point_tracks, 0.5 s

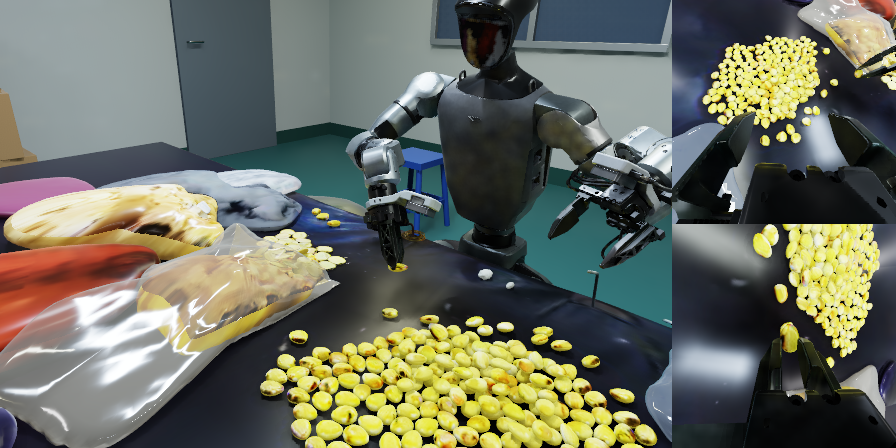R 95 65 786, 14 97 -20, -48 -11 -87, 15. L 326 30 644, -76 65 -3, -37 -40 84, 82. Camera 438, 0 -92 -38
0: (382.6, 193.2, 0.810)
1: (397.9, 263.9, 0.801)
2: (389.9, 263.0, 0.770)
10: (645.6, 188.5, 0.647)
11: (550.7, 230.6, 0.687)
12: (611.5, 264.2, 0.601)

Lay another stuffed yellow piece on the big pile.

0: (392.4, 212.4, 0.771)
1: (410.8, 286.3, 0.742)
2: (395.4, 285.4, 0.723)
10: (645.6, 188.4, 0.647)
11: (550.7, 230.5, 0.687)
12: (611.4, 264.1, 0.601)
